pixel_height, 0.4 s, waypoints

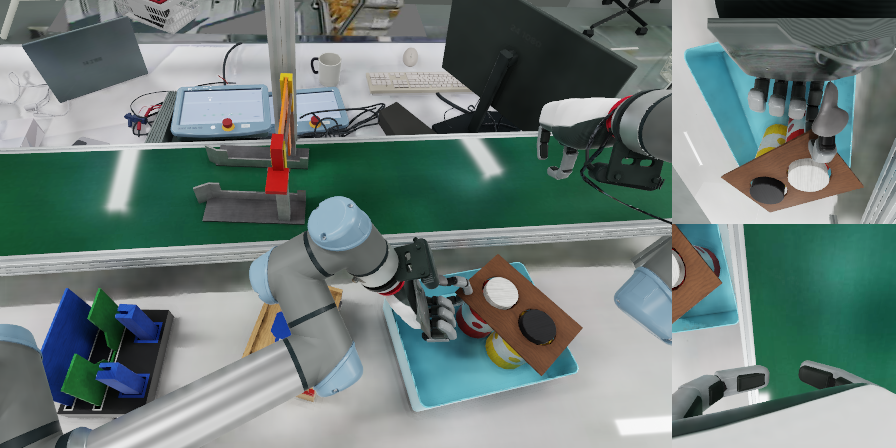R 410 503 488, -1 100 1, -7 -1 100, 22, tips -26 100 206, -24 140 209, -33 93 138, -54 91 136, -77 93 132. L 287 675 305, 99 0 16, 1 100 -6, 3, tips 4 119 189, 7 138 191, 21 107 130, 41 110 127, 63 116 119. Camera 825, 4 83 56, 100 -5 0

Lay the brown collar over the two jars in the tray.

R548162322500500500505t500502499i500498499m500500500r500500500 L467295142500500500497i500500500m500500500r500500500l500500500
